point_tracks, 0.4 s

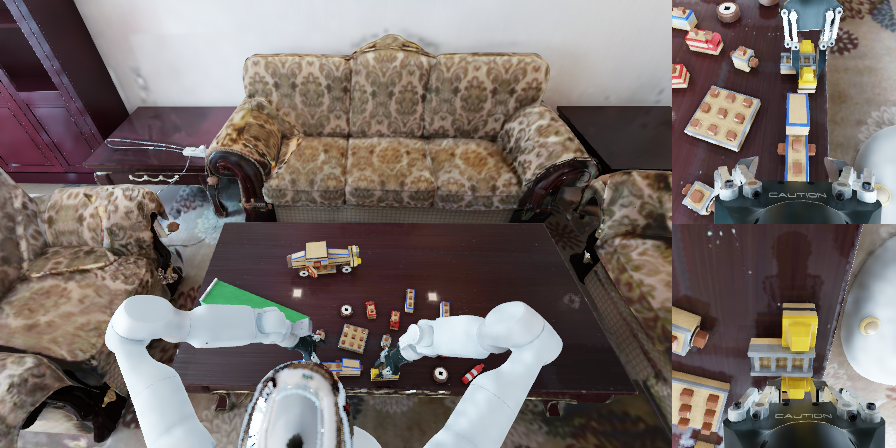R 140 525 1206, -47 64 61, 5 71 -71, 31. L -32 461 1176, 55 57 61, 3 72 -69, 74. Camera 1262, -3 -70 -71
0: (395.2, 359.0, 1.133)
1: (374.7, 365.4, 1.224)
2: (376.6, 380.1, 1.188)
10: (305.9, 345.5, 1.102)
11: (327.0, 371.7, 1.143)
12: (326.6, 344.5, 1.208)

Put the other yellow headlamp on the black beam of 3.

0: (395.2, 358.8, 1.134)
1: (374.4, 363.6, 1.228)
2: (377.0, 381.9, 1.183)
10: (305.9, 345.6, 1.102)
11: (327.0, 371.8, 1.143)
12: (326.7, 344.4, 1.209)
